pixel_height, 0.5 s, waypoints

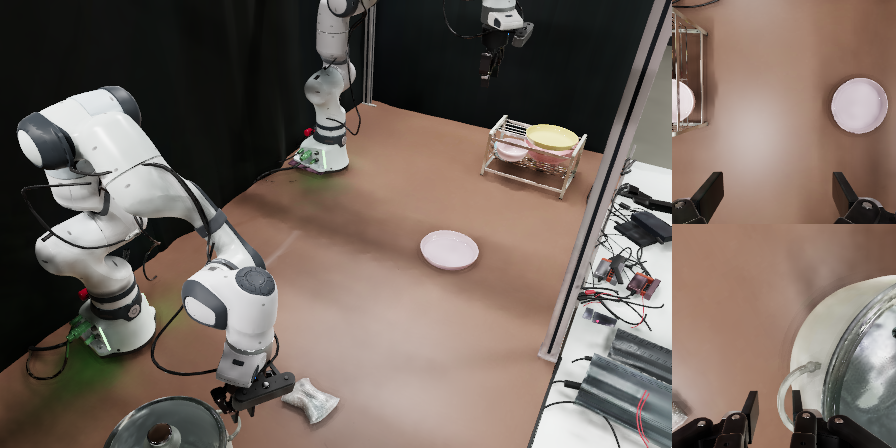R -193 979 654, -16 98 -8, -85 -17 -50, 31. L 461 633 1551, 5 100 -3, -50 0 -86, 88. Camera 1122, 0 60 80, 100 0 0

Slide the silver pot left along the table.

R240418125499501500500
